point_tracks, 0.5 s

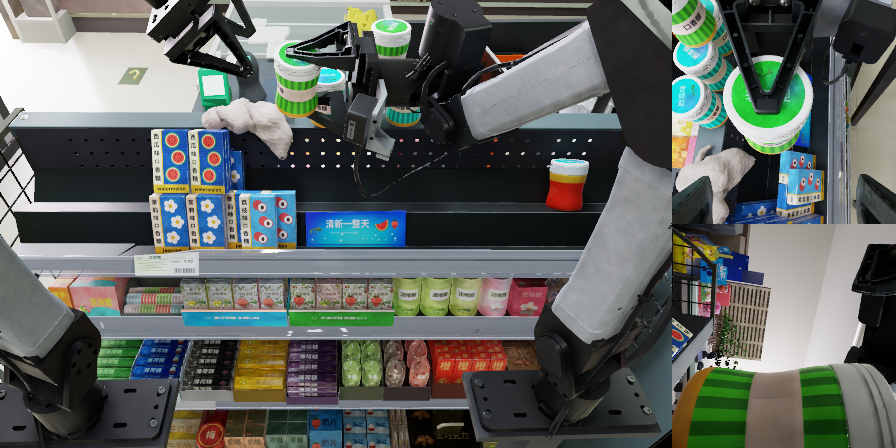R -46 -171 566, -99 1 -11, 8 -57 -82, 73. L -101 -194 511, 64 40 66, 9 81 -58, 71. Camera 551, 1 -71 -70
0: (396.0, 83.0, 0.579)
1: (297.2, 110.7, 0.604)
2: (298.4, 47.0, 0.529)
10: (141.5, -41.1, 0.433)
11: (241.1, 70.5, 0.485)
12: (243.5, 20.6, 0.538)

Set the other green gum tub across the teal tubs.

0: (392.3, 82.5, 0.579)
1: (294.2, 109.1, 0.600)
2: (293.8, 52.6, 0.534)
10: (141.5, -41.1, 0.433)
11: (241.0, 70.8, 0.485)
12: (243.5, 20.3, 0.538)
